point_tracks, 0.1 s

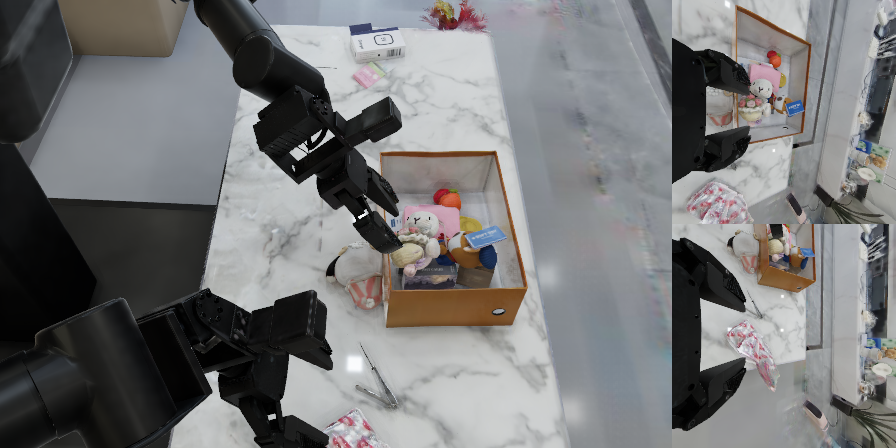R -3 219 740, 62 50 61, -5 80 -60, 82. L 95 7 942, 63 55 54, -1 70 -71, 60. Camera 911, 0 -60 -80
0: (265.0, 370.1, 0.667)
1: (335.4, 365.3, 0.770)
2: (331.0, 447.4, 0.709)
10: (349.0, 182.6, 0.877)
11: (398.7, 247.4, 0.914)
12: (395.5, 210.7, 0.971)

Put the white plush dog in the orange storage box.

0: (264.9, 369.9, 0.667)
1: (335.4, 365.1, 0.771)
2: (330.9, 447.5, 0.709)
10: (320.7, 171.6, 0.877)
11: (361.4, 246.1, 0.913)
12: (369.1, 200.3, 0.976)
